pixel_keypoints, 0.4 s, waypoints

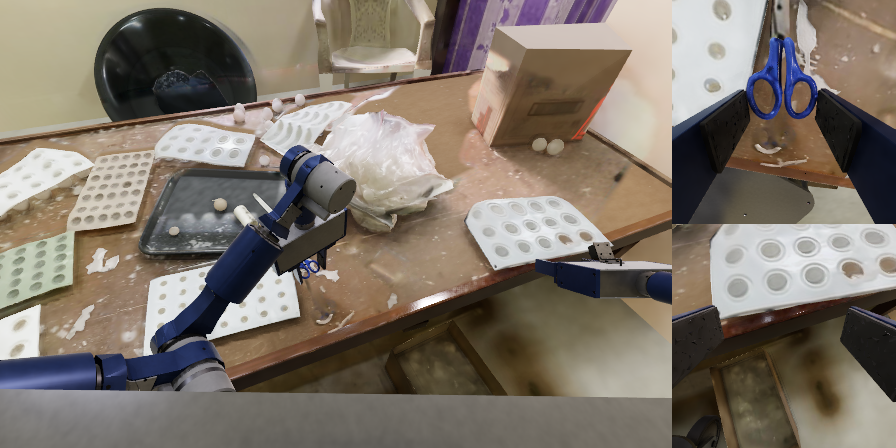R 462 85 648, -1 -2 100, 100 -1 1, 86. L -56 98 686, -1 59 80, 81 -47 36, 51. Base. Camera 657, 0 -65 -76

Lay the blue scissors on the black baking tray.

R779579500 L420483540442523530417542538 B500500500
